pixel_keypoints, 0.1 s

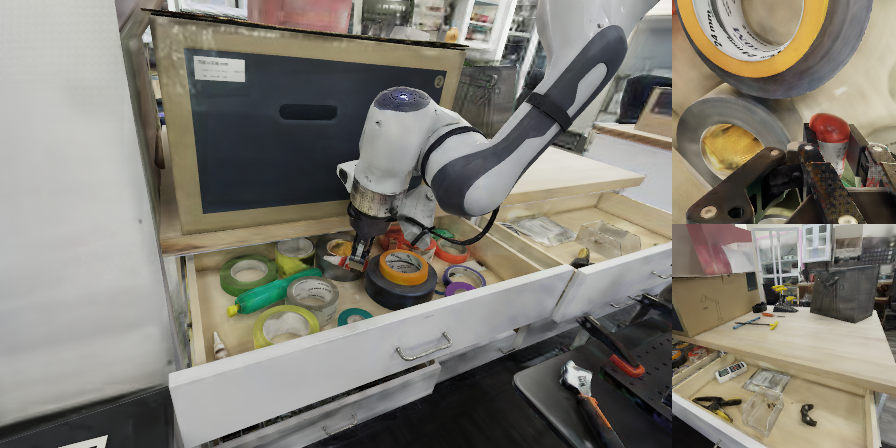R 44 79 655, -12 71 69, -30 64 -71, 26. Camera 313, 9 -87 -48

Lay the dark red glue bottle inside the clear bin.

R572470472560535459557546487
